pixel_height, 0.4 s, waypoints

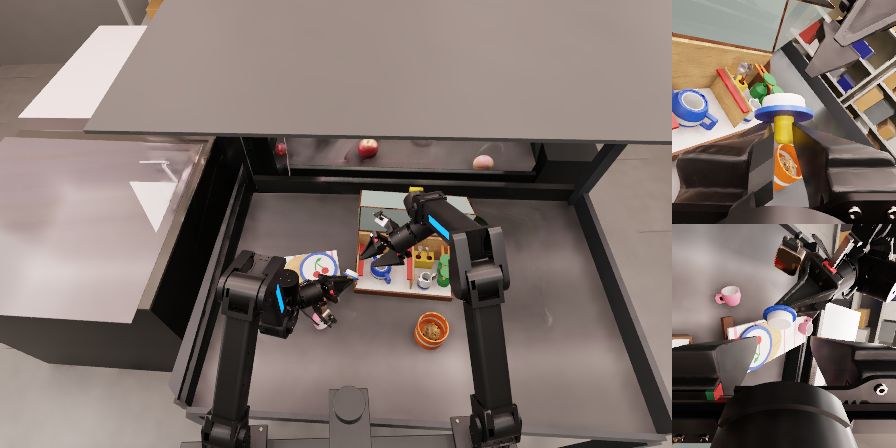R 67 887 500, -76 62 -19, -62 -78 -9, 55. L 11 939 468, 87 22 44, 46 -65 -60, 14. Camera 1219, -2 82 57, 100 2 0

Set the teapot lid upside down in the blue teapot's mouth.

R369261331500500500499 L348279286504501500486
